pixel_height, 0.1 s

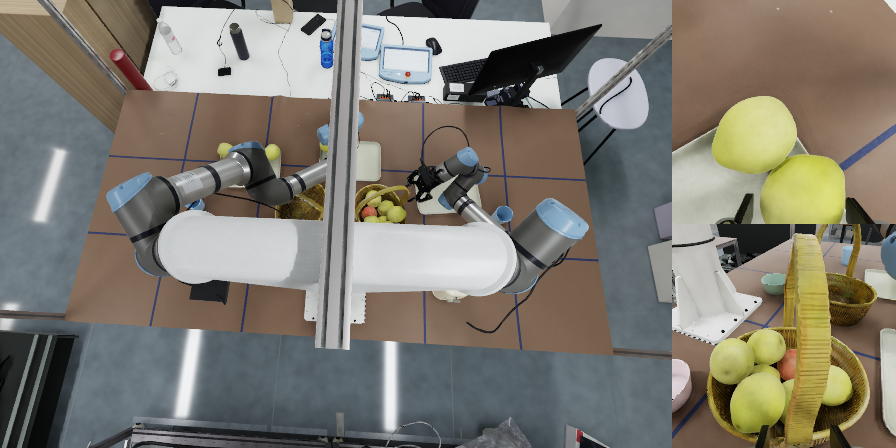R 308 1435 568, -66 71 -25, -35 0 94, 60. L 29 1541 877, -14 97 20, 59 -8 80, 87. Camera 1587, 0 96 29, 100 0 0

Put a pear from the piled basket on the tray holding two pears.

R416191196502500495528 L343141103502506500472
